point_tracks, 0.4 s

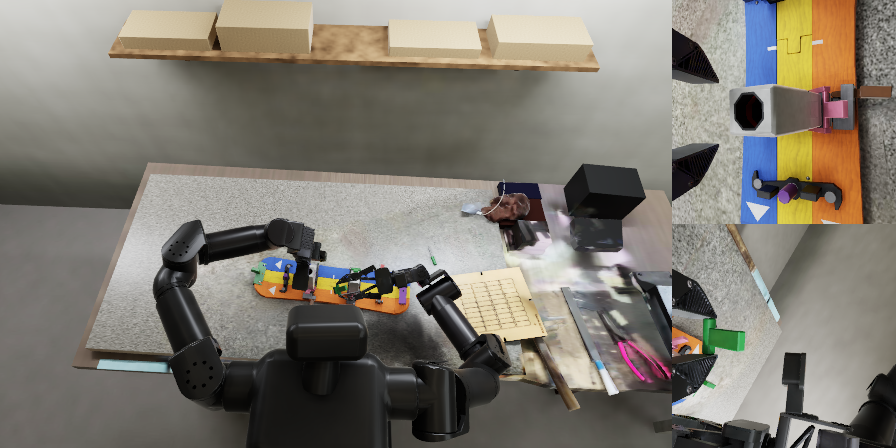R 15 203 1269, -98 20 7, -20 -98 9, 32. L -82 113 1398, 4 22 97, -99 -12 7, 56. Camera 1344, 0 -53 -85
0: (378.8, 281.7, 1.261)
1: (342.6, 297.5, 1.267)
2: (339.3, 280.9, 1.272)
10: (308.3, 251.3, 1.281)
11: (301.2, 255.3, 1.401)
12: (322.9, 258.2, 1.396)

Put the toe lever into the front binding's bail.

0: (378.8, 281.7, 1.261)
1: (341.6, 292.3, 1.268)
2: (340.3, 285.9, 1.270)
10: (313.2, 252.2, 1.228)
11: (310.3, 252.7, 1.353)
12: (331.7, 259.9, 1.337)
